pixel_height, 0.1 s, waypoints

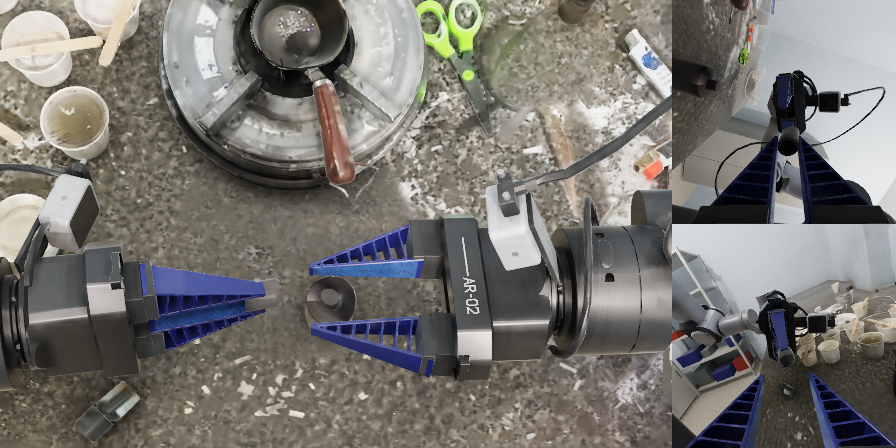R 38 705 135, -100 0 -1, -1 38 93, 47. L -13 704 135, 98 5 18, -1 -95 31, 21. Camera 870, 6 96 26, 100 -6 0

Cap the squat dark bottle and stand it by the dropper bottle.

R320297166500500499499 L250296167501500500479
